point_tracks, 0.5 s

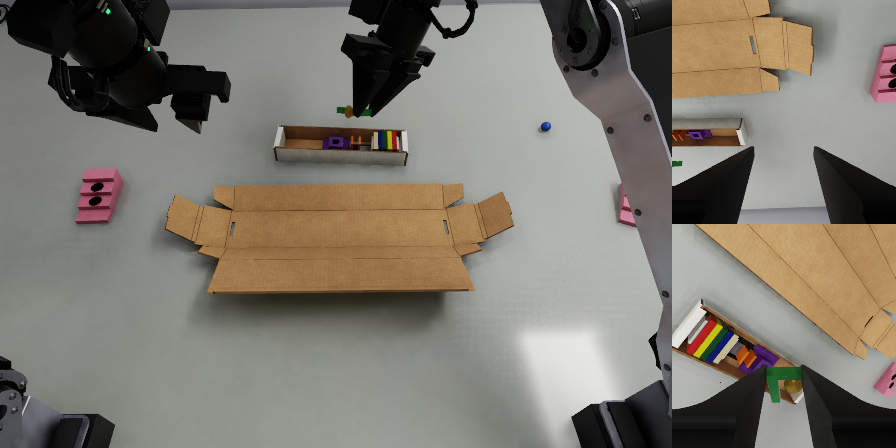R 41 -158 591, -37 74 57, -68 20 -70, 28. L -182 -112 488, 3 25 97, -100 -5 4, 49. Camera 471, 0 -62 -78
0: (406.7, 19.9, 0.523)
1: (377.2, 108.1, 0.608)
2: (354.9, 108.4, 0.574)
10: (119.9, 58.0, 0.371)
11: (144.3, 123.0, 0.489)
12: (204.8, 125.7, 0.486)

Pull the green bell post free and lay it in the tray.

0: (355.0, 46.3, 0.552)
1: (333.1, 114.8, 0.653)
2: (328.9, 128.5, 0.628)
10: (-19.8, 78.6, 0.327)
11: (40.6, 150.9, 0.442)
12: (107.7, 154.4, 0.440)
